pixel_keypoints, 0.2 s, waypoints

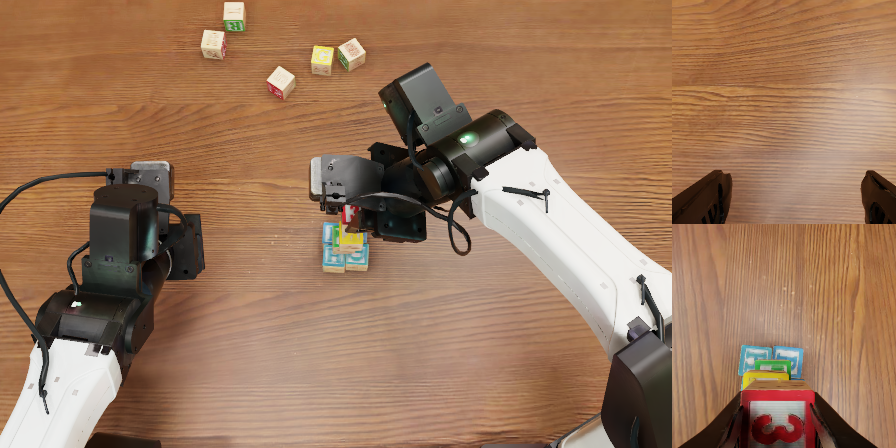R 22 -11 800, -52 25 82, -3 -96 28, 29. L -202 -2 815, -1 -37 93, 100 -2 1, 58. Camera 893, 0 -31 -95

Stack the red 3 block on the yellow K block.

R576455524517525522516481520 L307562500366497500298499500
